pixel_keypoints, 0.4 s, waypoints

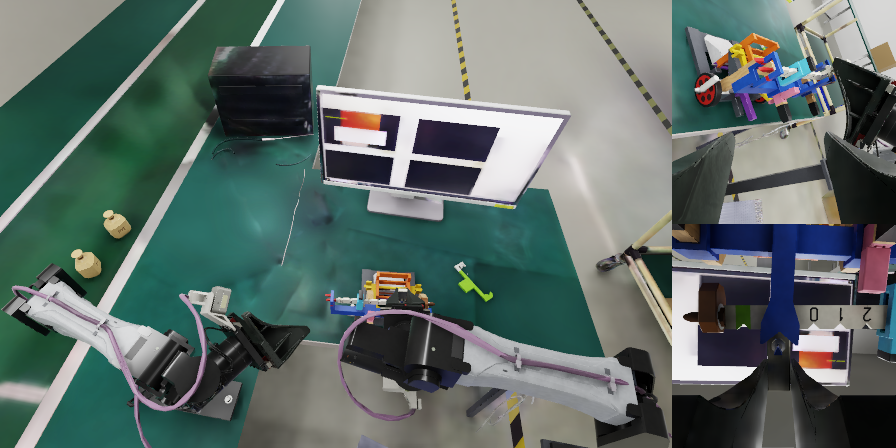R 123 135 693, 9 -16 98, -100 -2 8, 16. L -77 187 668, 66 -53 53, 50 -21 -84, 67. Camera 869, 0 -61 -79

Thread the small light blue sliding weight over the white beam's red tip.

R571654511570612510559612508 L403732500466657504448656497
